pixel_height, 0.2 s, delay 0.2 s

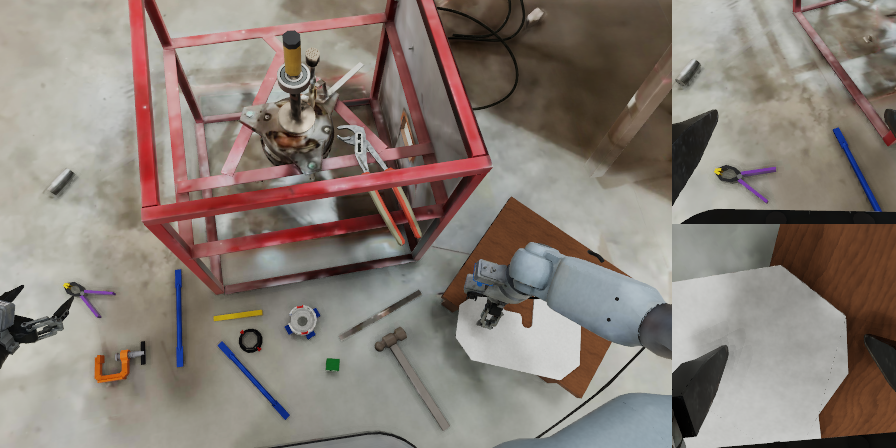R 413 1134 183, -3 100 -9, 28 9 96, 90. L -526 930 176, 16 58 80, 98 0 -20, 101. Camera 1297, 4 94 33, 100 -5 0

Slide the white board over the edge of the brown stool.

R479308159500500500499
